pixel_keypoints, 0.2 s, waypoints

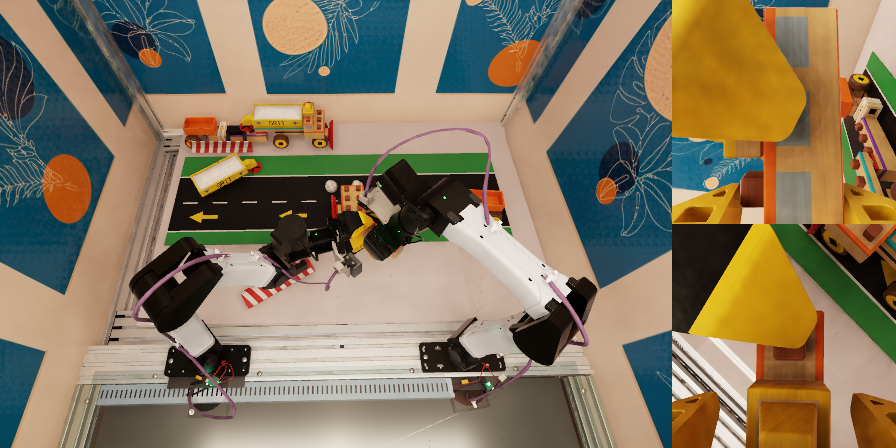R 104 29 817, -29 27 92, 69 -60 40, 66. L 73 11 843, 96 -24 11, 6 60 80, 43. Camera 943, 0 -50 -87

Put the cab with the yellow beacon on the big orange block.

R573497496536535500559501495 L481527501532511481532504521
